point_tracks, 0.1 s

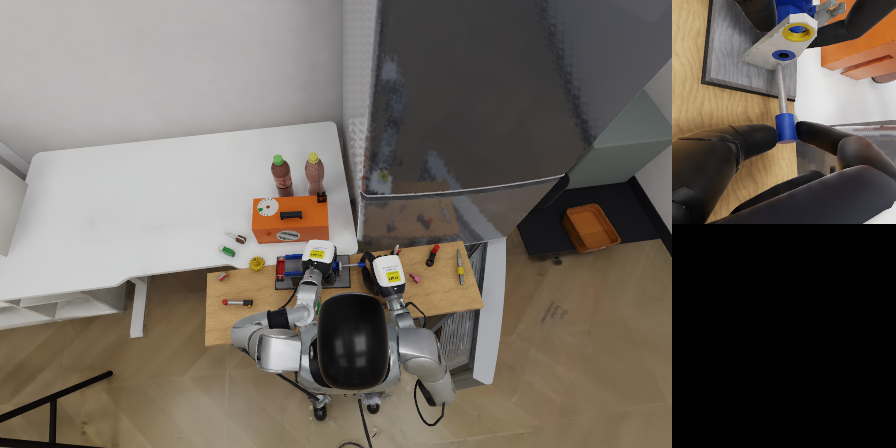R 87 130 1140, -56 -14 82, -5 -98 -20, 16, tips -19 108 183, -18 137 193, -18 101 111, -38 101 107, -57 105 101. L -7 134 1139, 38 32 87, 2 -94 34, 28, tips 10 101 189, 12 144 195, 12 102 112, 31 108 109, 50 113 101. Camera 1120, -1 -46 -89
0: (389.2, 274.7, 1.042)
1: (363.7, 270.5, 1.144)
2: (363.2, 259.5, 1.136)
3: (-0.019, 0.108, 0.183)
4: (-0.018, 0.137, 0.193)
5: (-0.018, 0.101, 0.111)
6: (-0.038, 0.101, 0.107)
7: (-0.057, 0.105, 0.101)
10: (317.7, 257.2, 1.035)
11: (334.1, 258.9, 1.147)
12: (333.7, 273.9, 1.130)
13: (0.010, 0.101, 0.189)
14: (0.012, 0.144, 0.195)
15: (0.012, 0.102, 0.112)
16: (0.031, 0.108, 0.109)
17: (0.050, 0.113, 0.101)

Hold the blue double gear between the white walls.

0: (390.9, 275.3, 1.041)
1: (365.0, 268.6, 1.142)
2: (364.7, 262.6, 1.137)
3: (-0.019, 0.108, 0.184)
10: (317.7, 257.1, 1.035)
11: (334.0, 263.2, 1.142)
12: (333.9, 269.4, 1.135)
14: (0.012, 0.143, 0.195)
